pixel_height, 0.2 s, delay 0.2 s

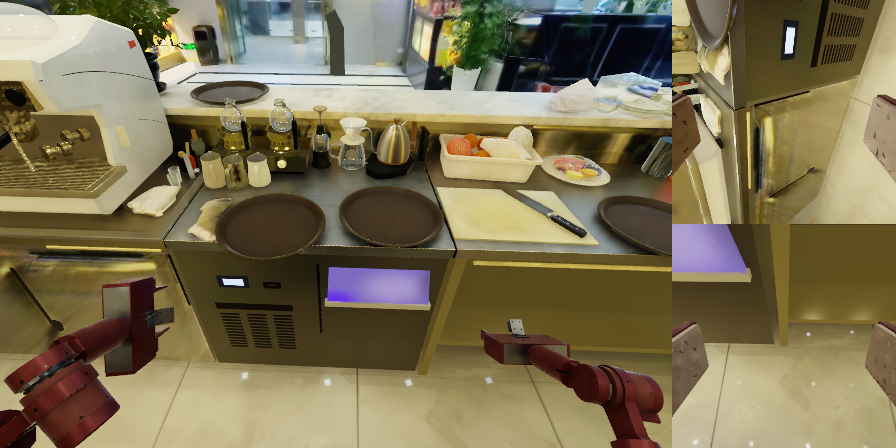R 415 705 462, 1 67 75, 100 1 -1, 74. L -347 523 401, -8 64 77, 7 77 -63, 74. Base. Camera 648, 0 61 79, 100 -1 0

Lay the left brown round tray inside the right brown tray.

B514489486
